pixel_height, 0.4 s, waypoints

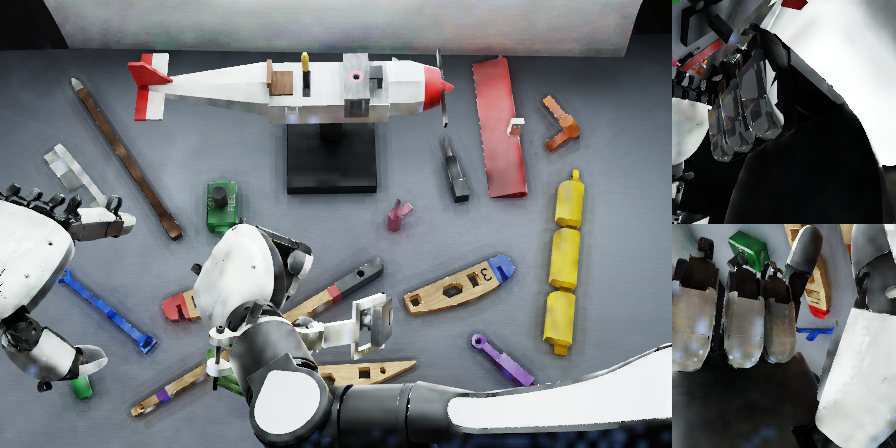R -45 710 247, 1 100 2, 52 1 -85, 26, tips 39 97 68, 40 46 76, 25 72 4, 40 72 -9, 54 69 -26. L -211 620 239, 75 65 8, 21 -34 92, 97, tips 20 -132 72, 27 -10 77, 17 -69 6, 31 -69 -8, 46 -70 -20. Camera 745, 0 90 44, 100 0 0

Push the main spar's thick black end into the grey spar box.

R291320010499498500497t500500500i500500500 L100287124
